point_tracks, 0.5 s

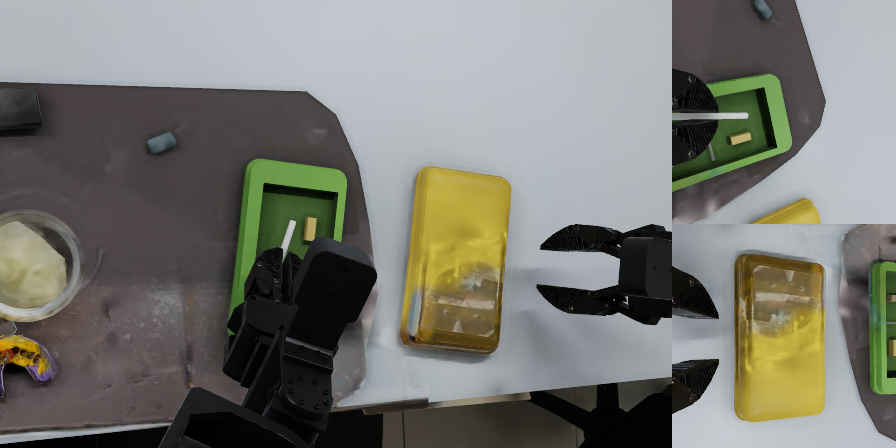R 232 47 888, -60 -1 80, 10 -99 6, 36. L -53 41 797, -5 -46 88, 91 34 23, 5. Camera 858, 27 -3 -96
0: (656.6, 275.2, 0.793)
1: (551.8, 294.8, 0.886)
2: (556.2, 242.2, 0.890)
10: (280.4, 340.7, 0.690)
11: (293.3, 271.2, 0.799)
12: (268.6, 262.6, 0.794)

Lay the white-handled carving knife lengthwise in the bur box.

0: (657.1, 274.9, 0.793)
1: (552.2, 295.0, 0.887)
2: (556.7, 241.6, 0.890)
10: (299.6, 317.6, 0.701)
11: (298.1, 246.1, 0.807)
12: (278.2, 242.2, 0.802)
